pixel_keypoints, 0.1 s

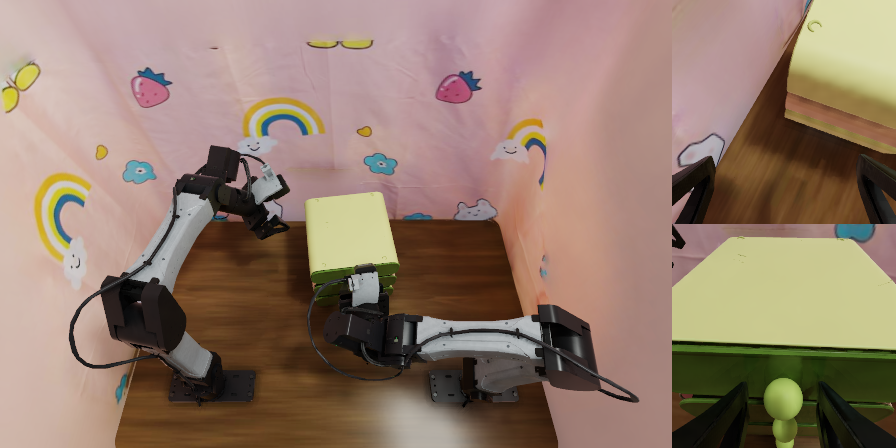R 46 126 828, -15 -58 80, 98 -16 6, 46. L -146 -30 901, 58 16 80, 46 75 -48, 98. Camera 967, -2 -52 -85

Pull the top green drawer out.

R533646501508587502534581501 L402467500451511498431455502
